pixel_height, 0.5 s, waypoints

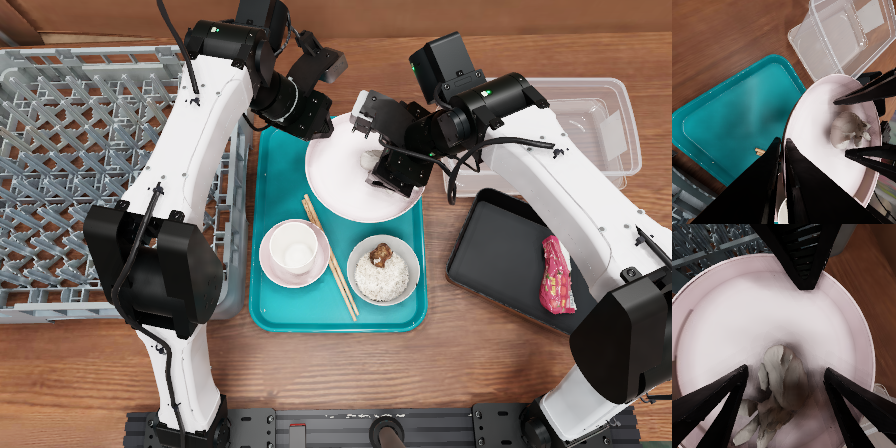R 54 620 321, -48 86 19, 35 -1 93, 71. L -30 615 373, 53 84 10, 71 -38 -59, 5. Camera 788, -2 94 33, 100 2 0

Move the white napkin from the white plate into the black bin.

R381162162500500501501 L327128174500500499495
